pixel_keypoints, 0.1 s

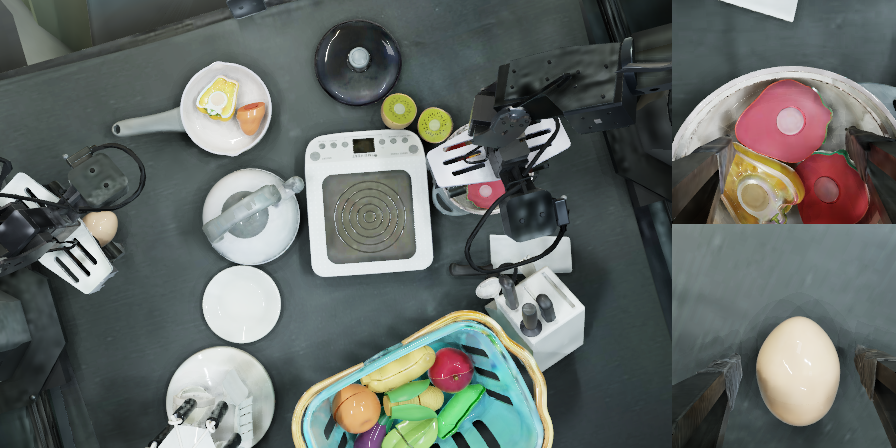R -304 6 764, 13 -9 99, 67 74 -2, 62. L 186 -56 755, 10 33 94, -95 30 0, 62. Camera 788, 0 -3 -100

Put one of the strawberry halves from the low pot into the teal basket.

R206527501243474501285545501 L663369508619449507680420506
